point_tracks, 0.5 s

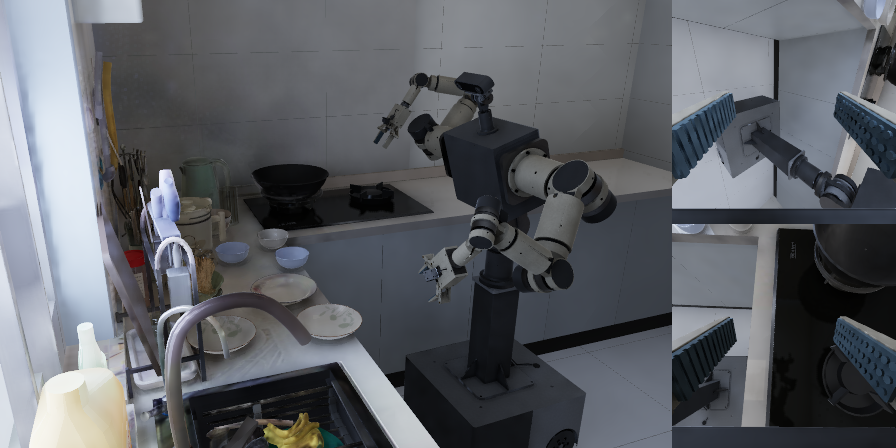R 178 -320 2415, -53 84 9, -37 -33 87, 76. L 249 172 1625, -27 44 86, -27 -89 37, 75. Base. Camera 832, 0 -94 -34
0: (395.5, 120.4, 2.404)
1: (384.7, 148.2, 2.374)
2: (374.4, 143.1, 2.456)
10: (445.5, 270.4, 1.522)
11: (421.0, 270.7, 1.643)
12: (432.4, 302.9, 1.608)
base: (0.000, 0.000, 0.000)

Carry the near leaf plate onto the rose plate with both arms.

0: (388.6, 113.8, 2.376)
1: (376.0, 142.1, 2.356)
2: (367.0, 135.4, 2.437)
10: (445.5, 270.3, 1.523)
11: (421.0, 270.6, 1.643)
12: (432.3, 302.9, 1.608)
